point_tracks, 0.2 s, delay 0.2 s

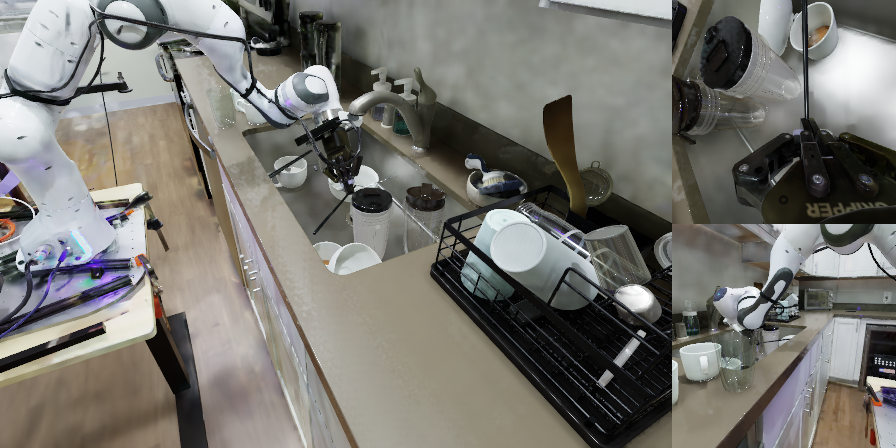R 37 -92 996, 27 96 -5, -76 24 60, 5. Camera 499, 0 -78 -62
0: (337.8, 148.7, 1.002)
1: (353.2, 188.9, 0.989)
2: (346.1, 191.7, 1.004)

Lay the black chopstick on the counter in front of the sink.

0: (336.5, 147.3, 0.997)
1: (349.5, 188.7, 0.988)
2: (343.6, 190.6, 1.000)
